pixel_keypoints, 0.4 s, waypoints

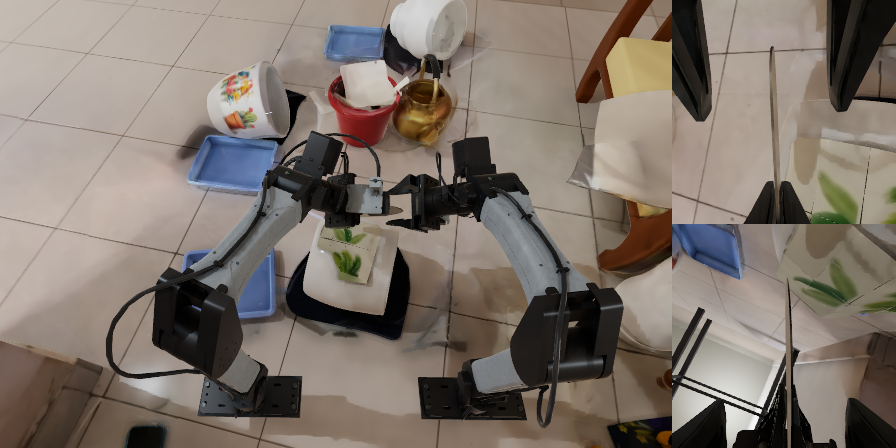R 117 -33 784, -76 9 64, -1 99 -15, 61. L 60 -32 791, 64 14 76, -4 99 -15, 4. Camera 1008, -2 -52 -85

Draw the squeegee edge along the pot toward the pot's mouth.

R610466506556455507557501507 L492461499530483499530470498
